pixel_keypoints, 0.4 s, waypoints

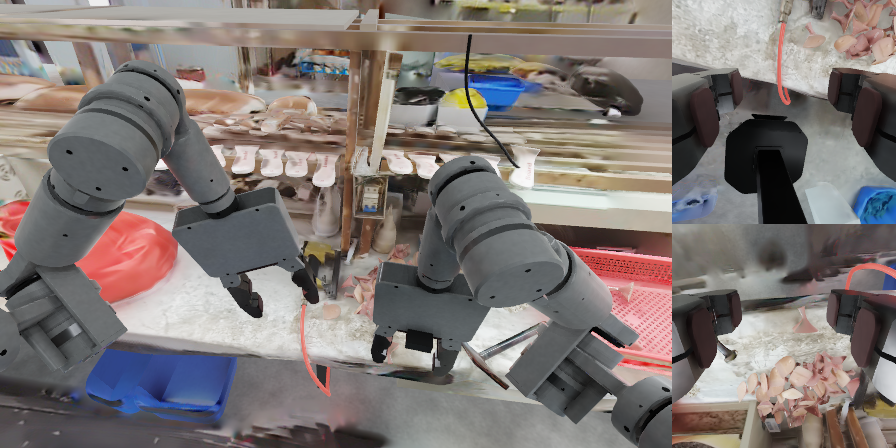R 146 271 640, 4 69 72, -96 -17 21, 101. L -104 158 653, 18 65 74, 97 -23 -4, 102. Base. Camera 701, 1 -80 -60

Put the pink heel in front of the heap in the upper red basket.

R581662501 L429569500 B521501503
